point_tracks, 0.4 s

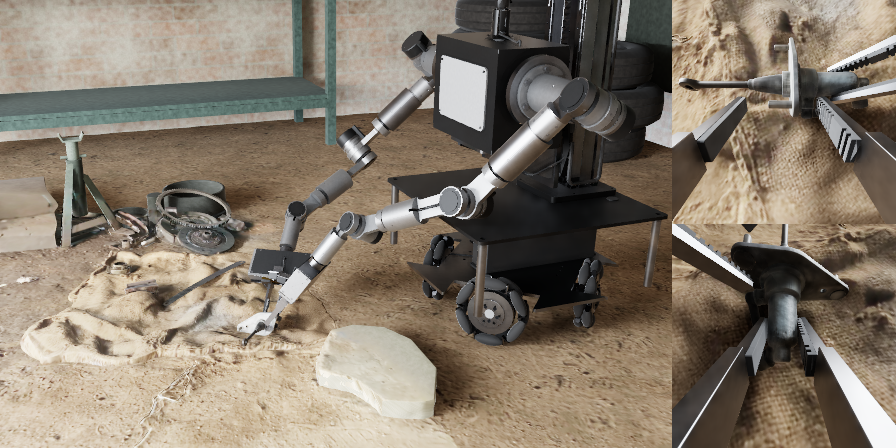R -166 229 1991, -20 87 -46, -96 -8 26, 24. L -150 223 1920, -58 73 35, 28 -22 94, 57. Camera 881, 0 -94 -34
0: (280.9, 272.6, 2.046)
1: (278.2, 316.3, 1.985)
2: (261.9, 314.4, 1.996)
10: (302.2, 280.9, 1.878)
11: (279.3, 310.9, 1.956)
12: (268.2, 321.3, 1.884)

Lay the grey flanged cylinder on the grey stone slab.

0: (280.9, 272.6, 2.046)
1: (273.8, 315.8, 1.988)
2: (266.2, 314.9, 1.993)
10: (300.2, 281.6, 1.880)
11: (277.0, 311.7, 1.955)
12: (266.5, 321.4, 1.888)
